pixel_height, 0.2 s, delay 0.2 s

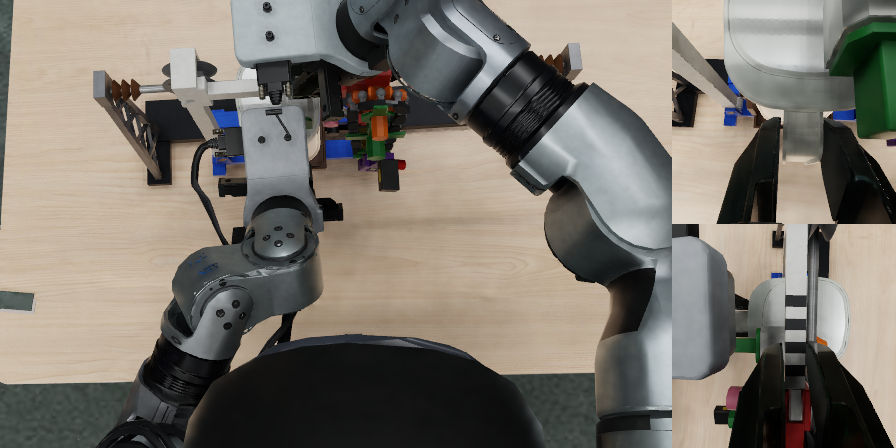R -30 584 227, -48 88 -3, -8 -1 100, 11. L -49 675 186, -5 72 69, 100 1 7, 20. Camera 821, 0 98 18, 100 0 0

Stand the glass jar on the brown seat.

R301085234499500499489 L282159140501501499480
